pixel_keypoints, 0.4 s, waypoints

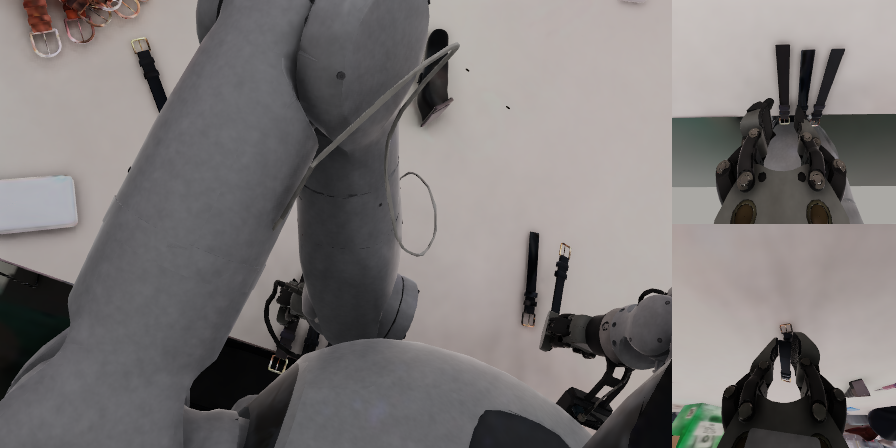R 333 173 925, -28 18 94, -91 -38 -20, 18. L -43 121 836, -28 18 94, 91 36 20, 26. Camera 885, 28 -18 -94

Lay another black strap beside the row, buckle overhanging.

R769666498720670496709662500 L491620497485635498452618497
